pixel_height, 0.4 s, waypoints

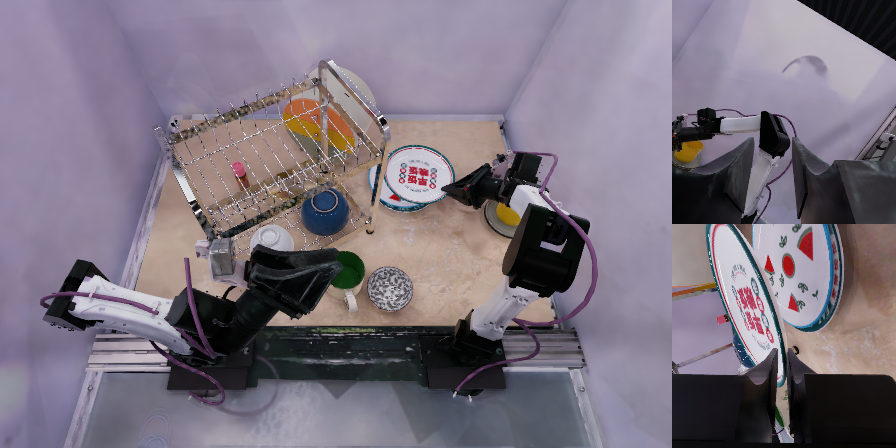R 310 834 579, -57 54 62, 45 84 -31, 6. L -10 495 220, 64 -56 53, 15 -58 -80, 35. Camera 955, 0 87 49, 100 0 0

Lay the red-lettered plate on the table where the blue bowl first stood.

R477228118499525498494 L328259460500500500501
